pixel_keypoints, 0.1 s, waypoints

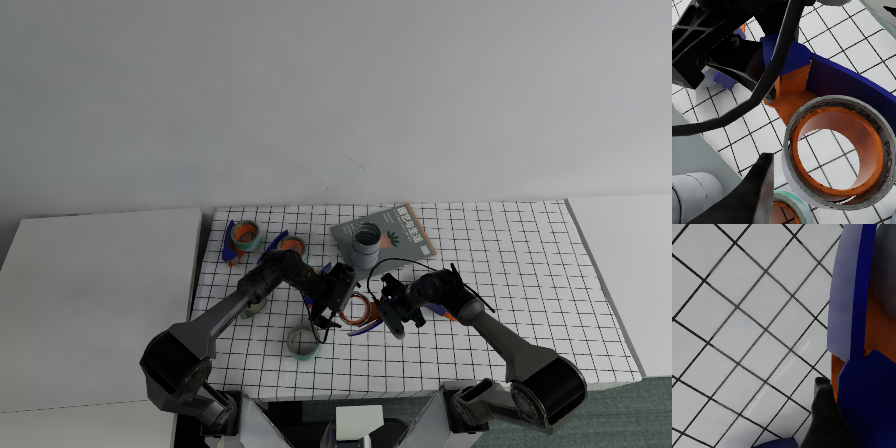R 136 208 948, -34 37 87, -59 -80 11, 42. L 25 189 888, 61 48 63, -45 86 -22, 97. Camera 1066, 0 -52 -85

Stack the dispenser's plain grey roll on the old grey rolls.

R578608499556626502551617497 L488601545506661543528594543
